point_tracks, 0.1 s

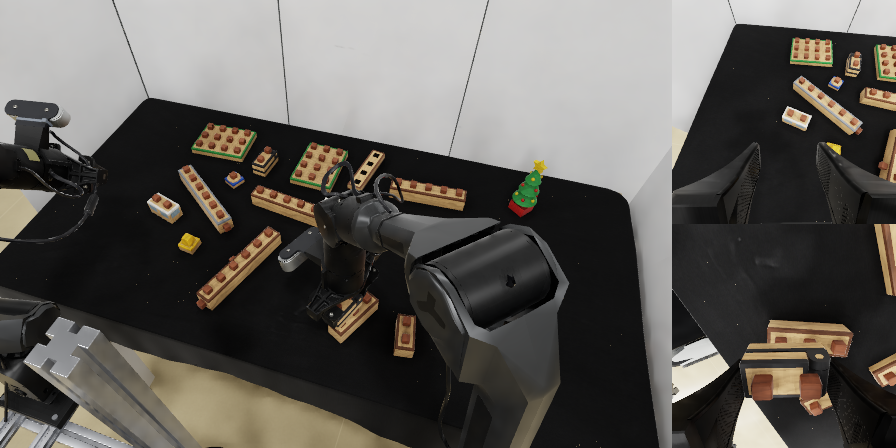R 12 129 732, 1 65 76, 65 -59 49, 63. L -399 -79 727, 9 -4 99, 99 11 -9, 48. Camera 736, 0 -63 -77
0: (344.0, 260.8, 0.640)
1: (326.6, 322.8, 0.711)
2: (359.8, 287.9, 0.752)
10: (26.9, 167.5, 0.607)
11: (104.9, 176.1, 0.724)
12: (64.6, 171.8, 0.730)

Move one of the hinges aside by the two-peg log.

0: (359.0, 275.1, 0.625)
1: (345.2, 325.2, 0.709)
2: (366.3, 310.4, 0.726)
10: (27.0, 167.5, 0.607)
11: (105.0, 176.2, 0.724)
12: (64.6, 172.0, 0.730)
